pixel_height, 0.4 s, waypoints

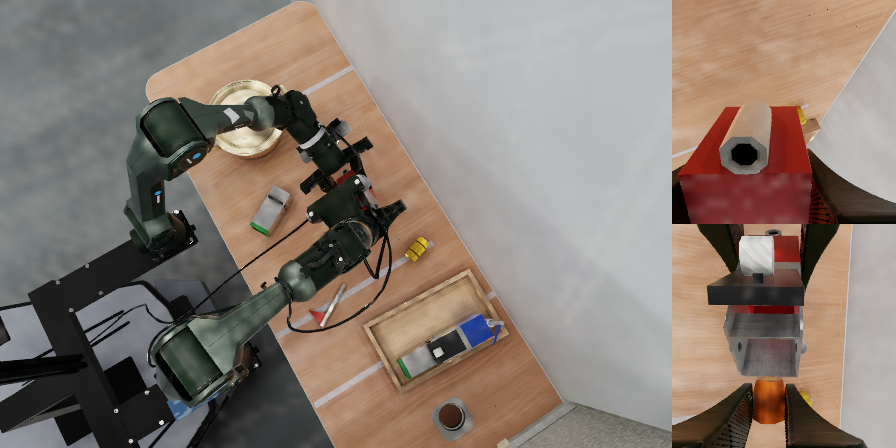R 63 937 192, 23 92 33, 79 -37 48, 18. L 42 1017 281, 60 59 -54, 80 -37 48, 48. Camera 1102, 0 98 20, 100 0 0

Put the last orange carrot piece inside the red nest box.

R368219145500501500482 L356190085500500500456
